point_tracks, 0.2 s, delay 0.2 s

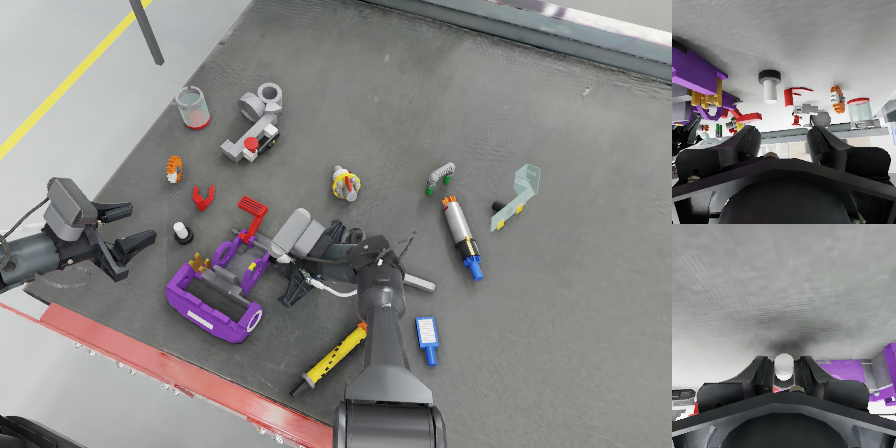R -80 62 812, -62 3 79, -52 74 -44, 17. L -321 0 764, 60 -29 74, -69 -66 30, 44. Camera 760, 0 -49 -87
0: (332.3, 263.0, 0.717)
1: (295.2, 252.5, 0.820)
2: (283.1, 269.2, 0.804)
10: (57.5, 248.9, 0.674)
11: (124.2, 211.2, 0.773)
12: (146.5, 237.6, 0.754)

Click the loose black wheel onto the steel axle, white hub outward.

0: (332.3, 263.1, 0.717)
1: (292.5, 256.2, 0.816)
2: (285.9, 265.3, 0.807)
10: (72.2, 257.9, 0.701)
11: (138.5, 223.4, 0.799)
12: (158.4, 248.3, 0.775)
